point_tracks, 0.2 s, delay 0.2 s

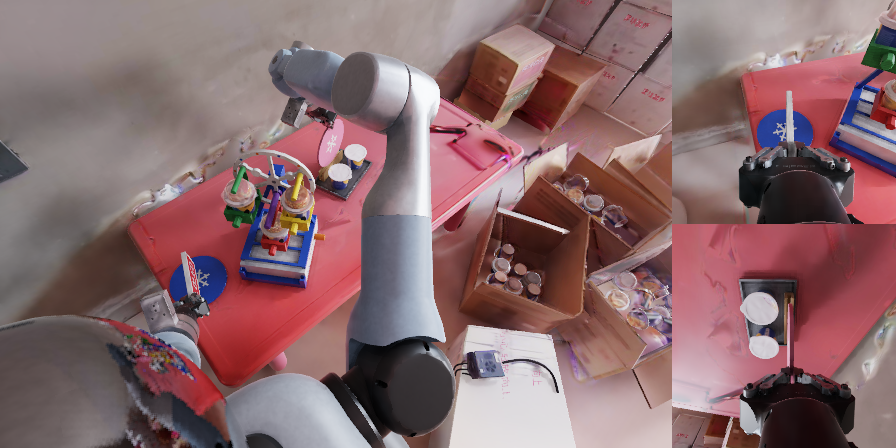R -15 -282 1034, 25 12 96, -86 -42 28, 6. L -325 160 797, -26 -16 95, 93 -31 20, 11. Camera 883, 0 -55 -83
0: (318.5, 109.6, 0.918)
1: (334.8, 128.8, 1.030)
2: (327.1, 125.7, 1.037)
10: (183.3, 317.1, 0.682)
11: (198.3, 293.0, 0.800)
12: (184.3, 297.8, 0.794)

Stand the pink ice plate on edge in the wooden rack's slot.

0: (319.0, 112.5, 0.926)
1: (334.3, 130.8, 1.039)
2: (328.4, 128.5, 1.044)
10: (183.4, 317.1, 0.682)
11: (195.9, 293.9, 0.799)
12: (186.9, 296.9, 0.795)
